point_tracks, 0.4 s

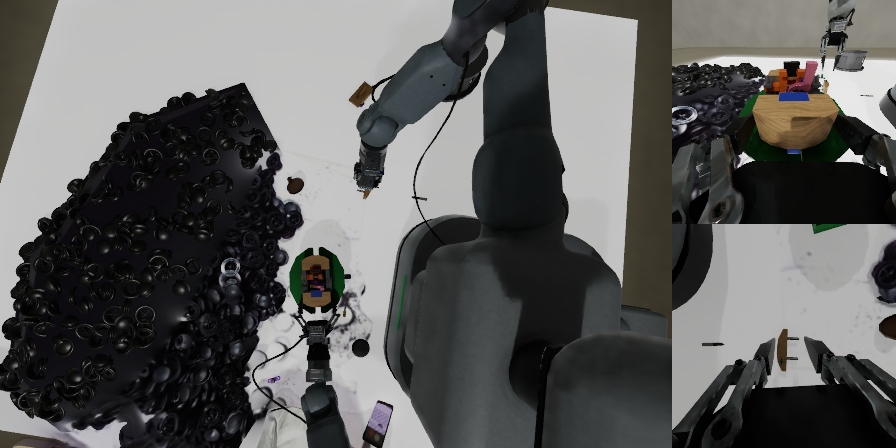R 100 -126 1082, -2 40 92, -99 -14 4, 43. L -59 218 1002, -5 -93 37, 100 -5 1, 91. Camera 1187, 0 -12 -99
0: (370.0, 166.4, 0.972)
1: (375.1, 187.7, 1.081)
2: (356.5, 185.2, 1.083)
10: (318.1, 335.1, 0.957)
11: (335.0, 293.4, 1.002)
12: (299.1, 295.2, 1.002)

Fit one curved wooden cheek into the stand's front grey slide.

0: (374.7, 163.0, 0.990)
1: (378.4, 184.0, 1.101)
2: (360.1, 180.5, 1.103)
